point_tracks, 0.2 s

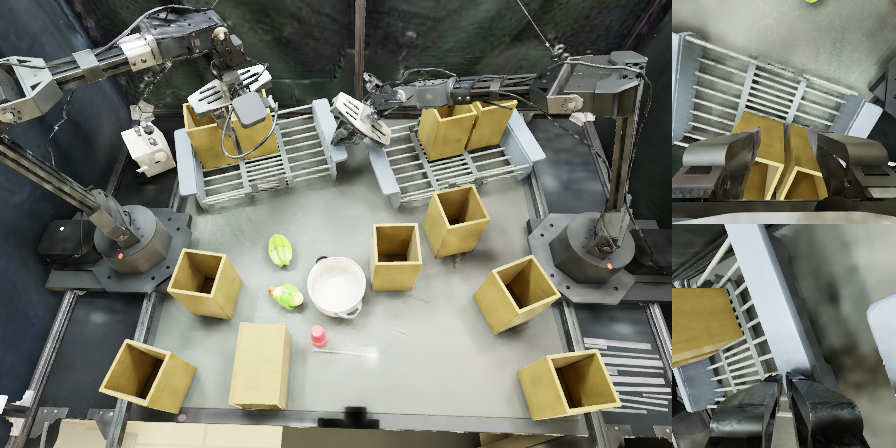R -3 -191 952, -60 25 76, 77 44 46, 2. L -190 -199 834, 3 51 86, -83 49 -27, 43. Camera 831, -3 -49 -87
0: (369.1, 118.3, 0.861)
1: (331.2, 138.8, 0.947)
2: (338.5, 143.8, 0.957)
10: (227.2, 77.7, 0.731)
11: (228.2, 132.7, 0.826)
12: (256.0, 119.2, 0.842)

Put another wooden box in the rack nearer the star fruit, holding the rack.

0: (371.5, 125.1, 0.874)
1: (335.5, 146.5, 0.963)
2: (343.1, 151.4, 0.972)
10: (211.3, 109.8, 0.696)
11: (216.6, 164.7, 0.789)
12: (243.1, 146.3, 0.810)
